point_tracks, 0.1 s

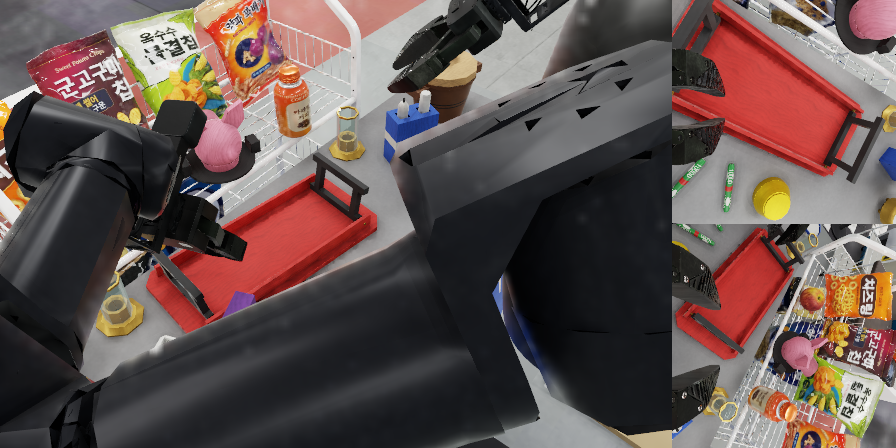R 83 -210 865, -70 41 59, 18 -69 70, 59. L -149 41 830, 27 32 91, 93 16 -33, 26. Camera 726, 0 -70 -71
0: (462.1, 27.3, 0.794)
1: (390.2, 92.5, 0.837)
2: (396.6, 63.6, 0.892)
10: (185.2, 226.2, 0.721)
11: (243.0, 256.5, 0.823)
12: (213.6, 250.5, 0.838)

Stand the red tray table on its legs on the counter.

0: (462.6, 27.2, 0.793)
1: (390.7, 92.6, 0.836)
2: (397.0, 63.5, 0.892)
10: (199.2, 232.8, 0.738)
11: (256.4, 268.0, 0.834)
12: (231.9, 255.2, 0.854)
